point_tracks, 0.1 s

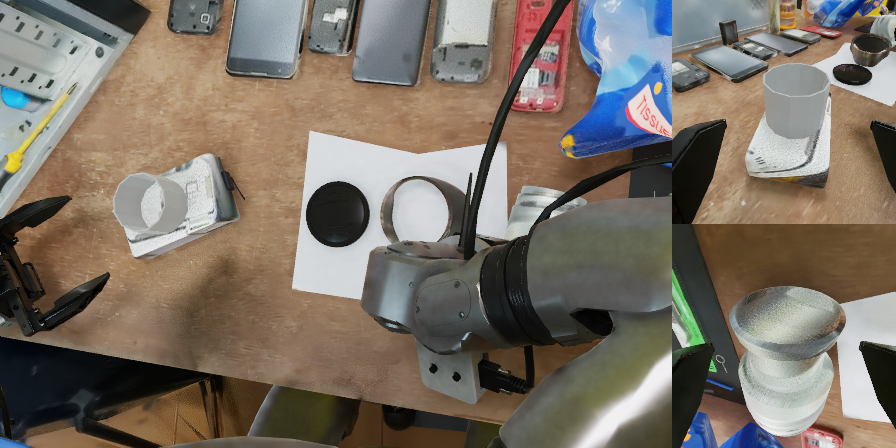R 154 41 642, 64 2 77, -75 -19 63, 82. L -241 16 736, 85 -52 -5, 49 84 -23, 82. Camera 709, -31 -7 -95
0: (445.5, 279.3, 0.550)
1: (582.7, 288.9, 0.610)
2: (470.3, 260.2, 0.674)
10: (-26.9, 307.0, 0.742)
11: (102.1, 287.9, 0.724)
12: (56.6, 196.4, 0.747)

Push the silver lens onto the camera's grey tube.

0: (459.0, 278.8, 0.562)
1: (593.4, 286.1, 0.621)
2: (481.8, 259.1, 0.686)
10: (-26.9, 307.0, 0.742)
11: (102.1, 288.0, 0.724)
12: (56.7, 196.5, 0.747)
